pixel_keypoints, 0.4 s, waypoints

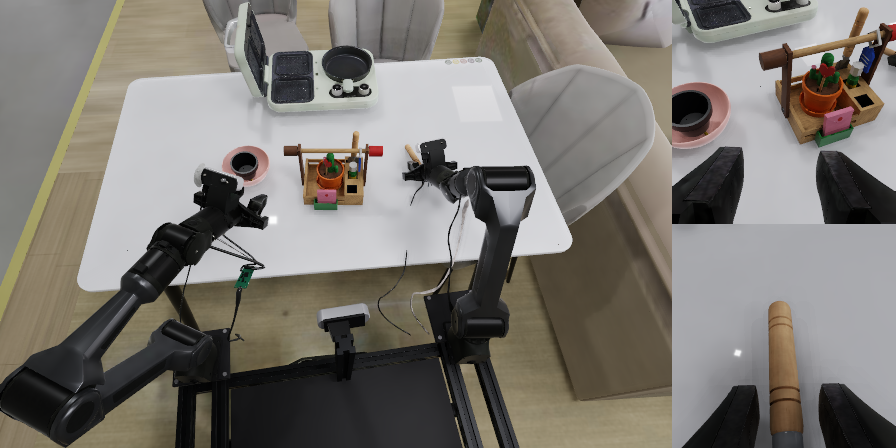R 240 -175 1101, -23 -40 89, 96 -23 14, 30. L -179 -57 791, 33 -42 85, 92 35 -19, 38. Camera 885, -1 -50 -87

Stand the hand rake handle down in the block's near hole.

R600427500577411502585408499 L381494500426465501404453499
